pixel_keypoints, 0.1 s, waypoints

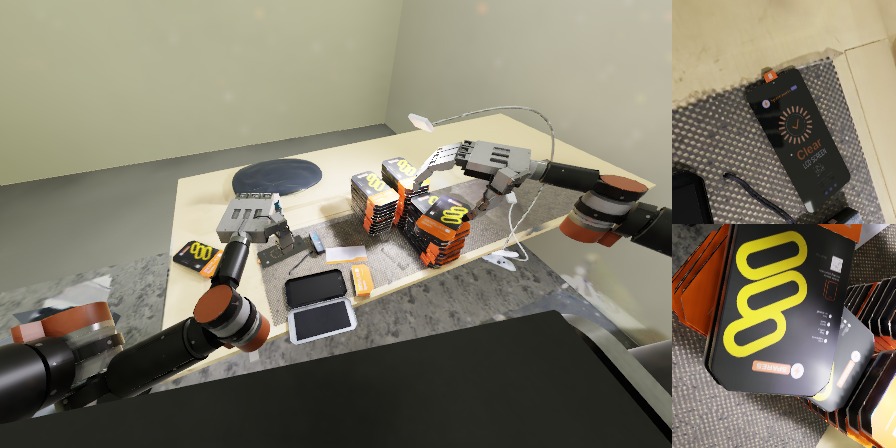R 315 -56 609, -3 67 74, 42 68 -60, 120, tips -102 -40 148, -150 -182 138, -122 -201 135, -92 -217 133. L -164 39 640, -1 66 75, -54 -63 56, 112, tips -103 46 145, -138 176 141, -110 194 139, -78 205 138. Base. Head -11 49. Camera 648, 0 -68 -74

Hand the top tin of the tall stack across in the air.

R642411505601445508643496500t500500500i500500500m501501501r501501501 L433475500433498504453548496t500500500i501499500m501499500r500500500 B500500499 E500499
